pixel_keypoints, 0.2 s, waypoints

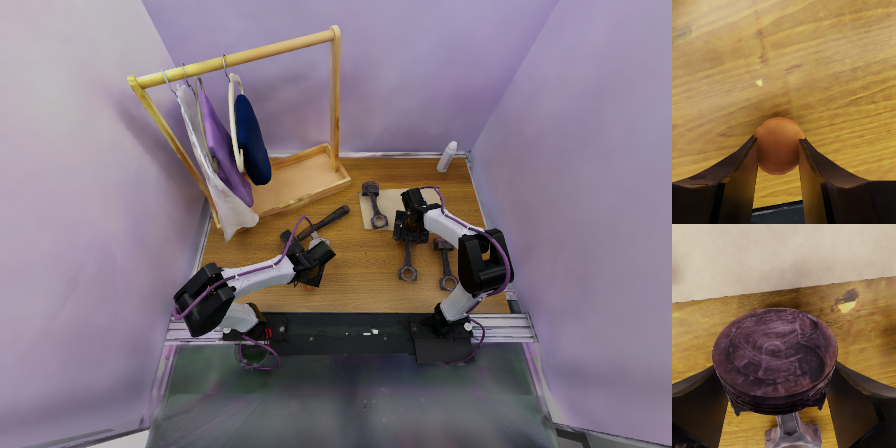R 268 55 1046, 7 18 98, 98 15 -10, 70. L -85 192 974, 9 15 98, 96 25 -13, 31. Camera 976, 0 -49 -87

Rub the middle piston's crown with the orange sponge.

R579522493567532490580534492 L469583499479582501474579497
